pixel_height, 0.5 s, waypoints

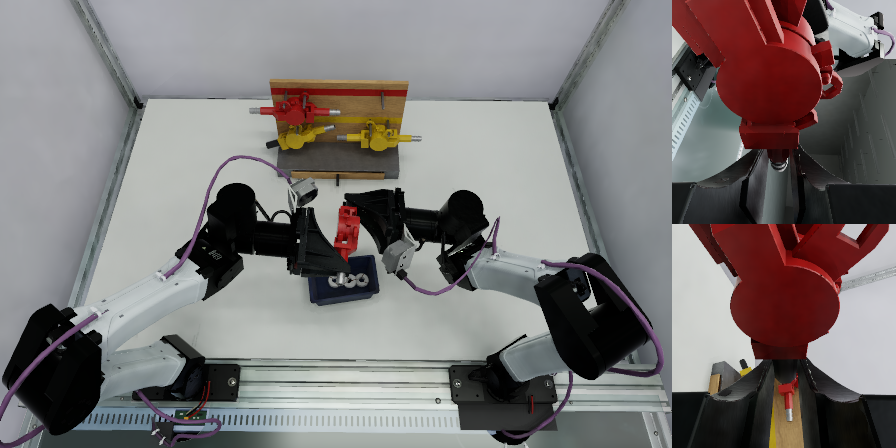R 25 694 438, -99 -10 6, 11 -96 27, 17. L 10 681 310, 99 9 -7, 8 -99 -8, 17. Camera 938, 0 87 50, 100 0 0

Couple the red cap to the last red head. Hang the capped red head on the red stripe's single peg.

R351199257524501498483 L343263270476498502483
